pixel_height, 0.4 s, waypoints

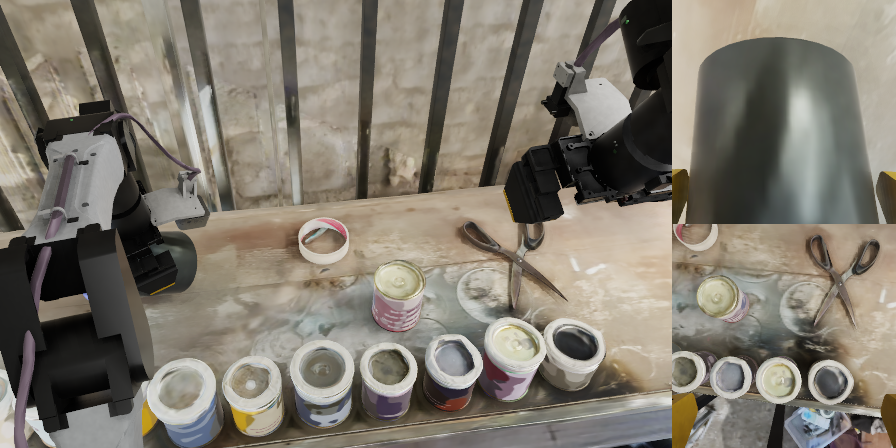R 238 374 419, -13 88 45, 97 2 25, 94. L -271 579 532, -1 97 24, 49 21 -84, 93. Camera 679, 0 70 71, 100 0 0

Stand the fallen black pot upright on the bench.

R568198304 L166235134494519538459
